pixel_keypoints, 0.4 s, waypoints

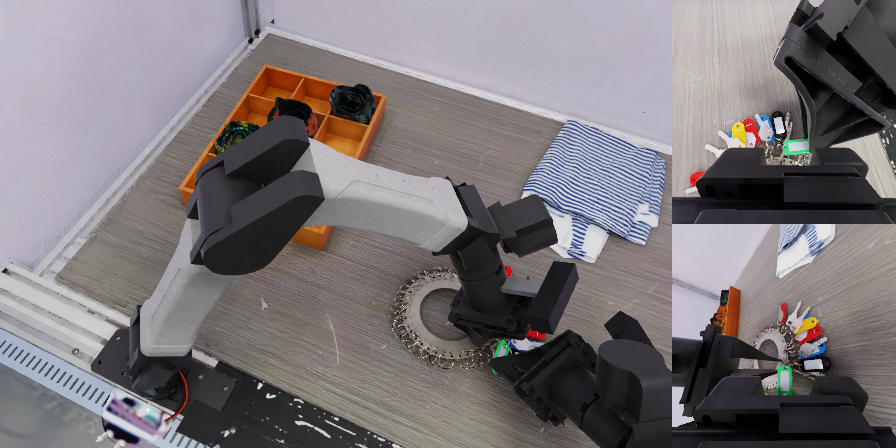R 221 196 693, -26 -29 92, 62 69 39, 18. L 205 159 740, 42 77 49, -56 64 -52, 17. Camera 719, 1 -57 -82

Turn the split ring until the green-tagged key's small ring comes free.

R722818505661726511669739501 L597576552646680492657654488
